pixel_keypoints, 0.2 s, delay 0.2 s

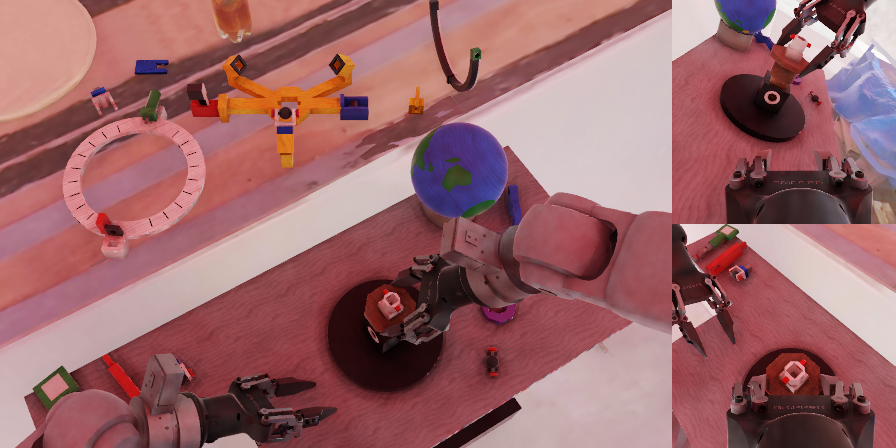R 69 112 928, -53 30 79, 19 -87 45, 64. L -21 227 927, 82 -2 57, 52 42 -74, 53. Camera 882, 0 -46 -89

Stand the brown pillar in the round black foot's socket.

R610601511548653520553608500 L402781500499785498469732502
